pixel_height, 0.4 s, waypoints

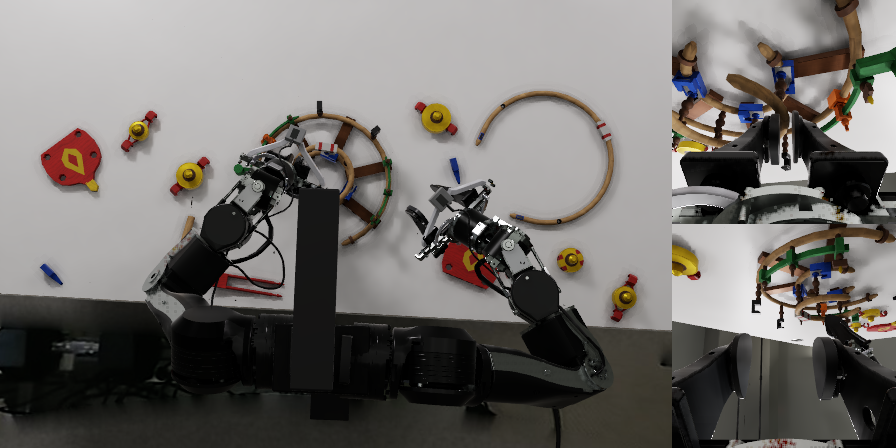R 149 1401 253, -57 59 58, -71 0 -70, 50. L -75 1491 338, 20 87 45, -91 1 40, 10. Camera 1560, 0 99 15, 100 0 0

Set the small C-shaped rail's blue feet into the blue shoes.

R423200160500500500501 L296160070500510501490
